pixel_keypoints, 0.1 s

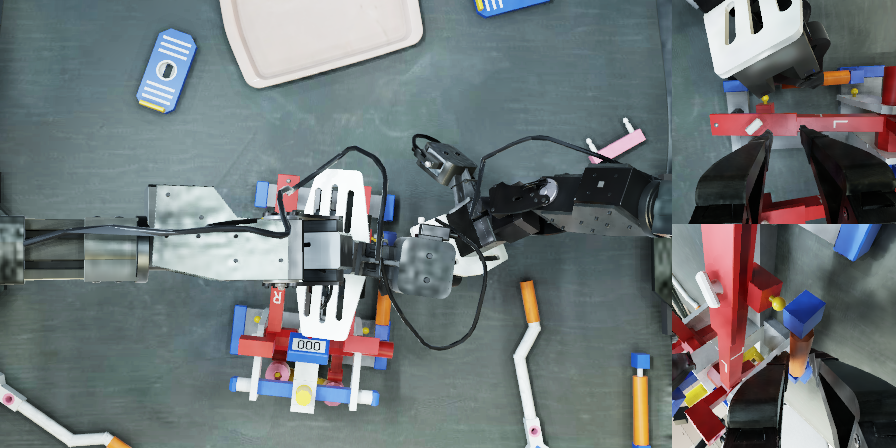R 62 67 825, -66 37 65, 70 -1 72, 13. L 17 30 760, 29 6 95, -10 99 -4, 20. Camera 871, 2 -3 -100

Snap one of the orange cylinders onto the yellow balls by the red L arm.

R640533500550591506561589494 L480539500515571501519518500
